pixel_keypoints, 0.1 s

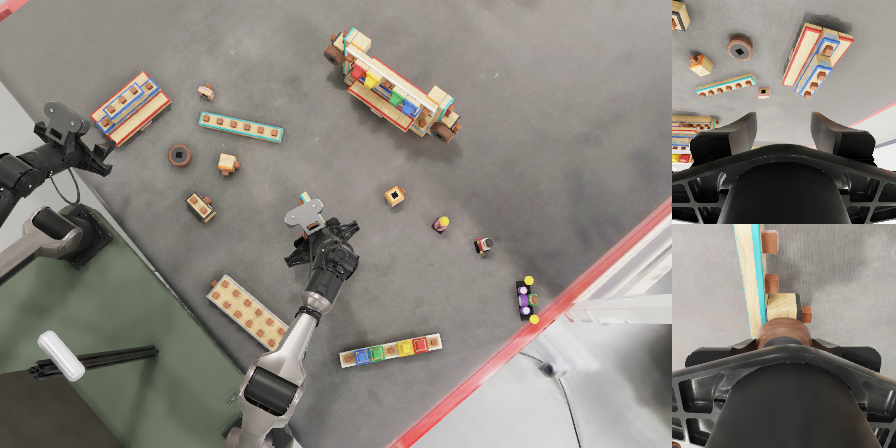R -42 22 1419, -18 -14 97, -84 53 -8, 51. L -473 -170 1321, 33 -40 85, -84 -53 8, 58. Camera 1498, 0 -14 -99

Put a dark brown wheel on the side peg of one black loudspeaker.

R500529485506505485480518487 L221401500245356500280389500
